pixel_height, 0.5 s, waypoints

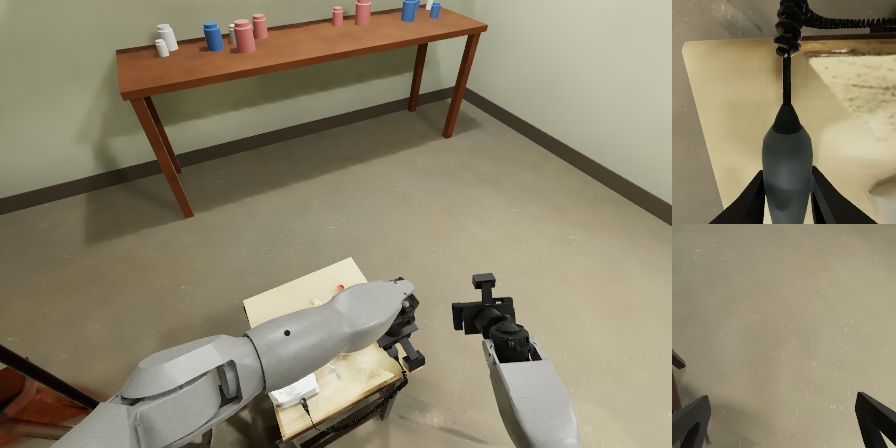R 346 743 428, 9 62 78, 99 -16 1, 89. L 129 814 362, 0 100 0, -90 0 -43, 28. Base. Camera 859, 0 72 69, 100 0 0

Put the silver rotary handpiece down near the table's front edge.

R475304116 L388341063500493501487 B500500500
